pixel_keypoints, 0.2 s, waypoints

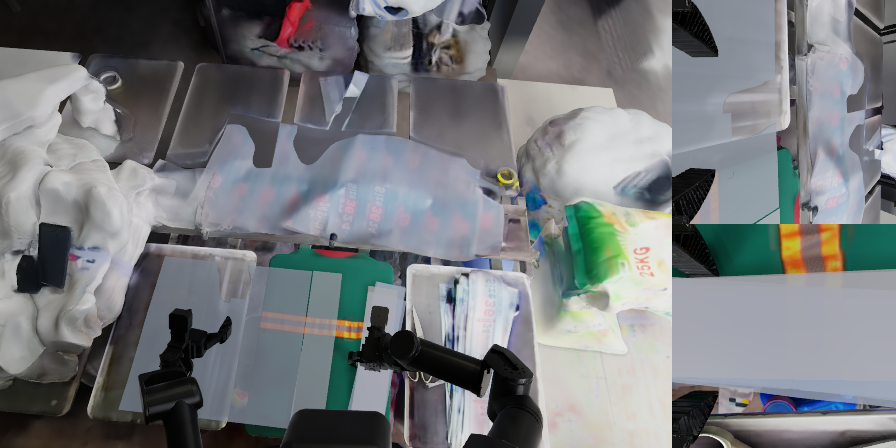R 120 430 1402, 9 48 87, 98 10 -16, 105. L -358 258 1336, 17 -39 91, 98 16 -11, 105. Camera 1425, 1 -48 -88

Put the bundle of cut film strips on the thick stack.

R542700500523709499561718501
